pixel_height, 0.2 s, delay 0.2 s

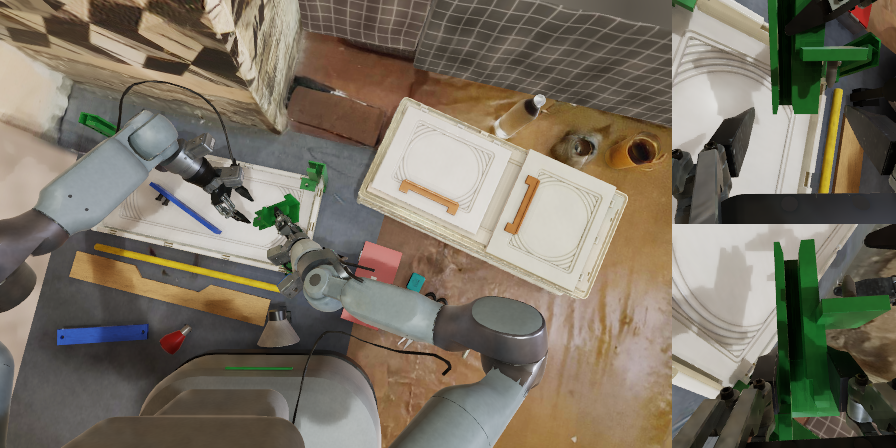R -163 976 116, -45 64 62, -49 -76 43, 31. L -241 965 120, 51 75 -42, 4 -51 -86, 72. Camera 1137, -2 100 9, 100 2 0

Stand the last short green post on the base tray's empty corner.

R280213161500500500469 L234211202498483492508
